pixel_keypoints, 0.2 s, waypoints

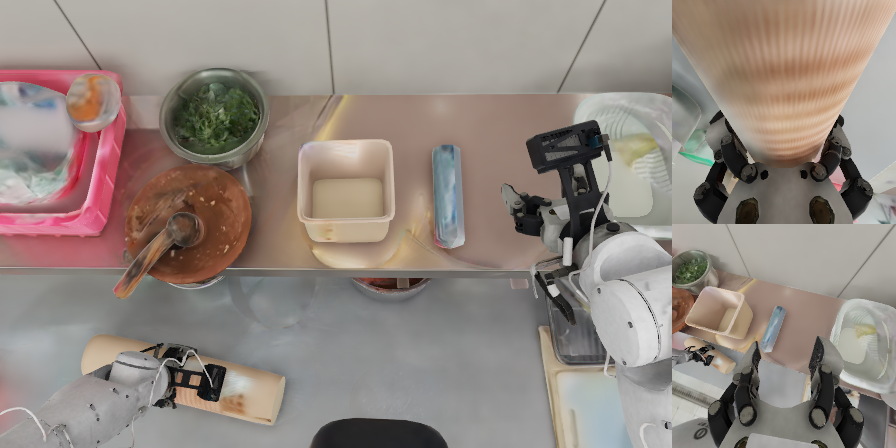R 245 -50 732, -20 -54 82, 96 -26 6, 71. L -335 324 1269, 9 19 98, -21 96 -17, 107. Camera 1324, -5 -38 -92

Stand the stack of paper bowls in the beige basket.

R750520500660455500733424500 L323731500339757503350696497
